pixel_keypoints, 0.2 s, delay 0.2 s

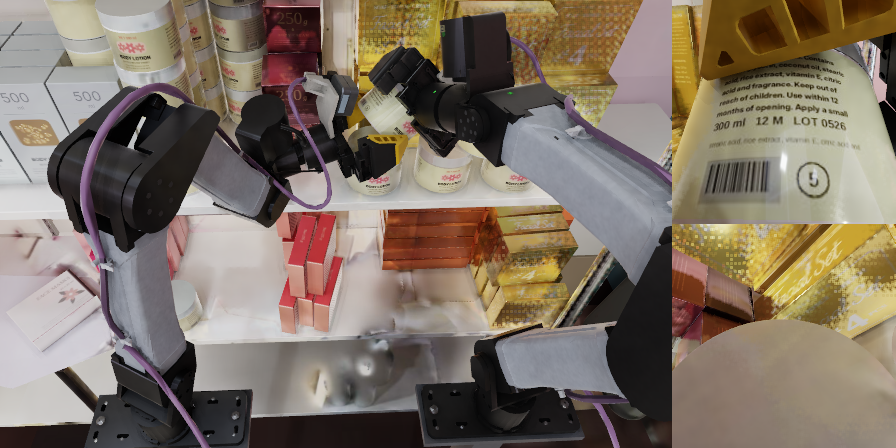R 99 -175 695, -31 -30 90, 69 58 43, 93. L 73 -149 708, 93 -35 10, 33 70 -63, 90. Camera 567, 0 -67 -75

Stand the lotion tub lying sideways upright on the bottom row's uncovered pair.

R613327500548282506589350494 L473388500563376508538321493
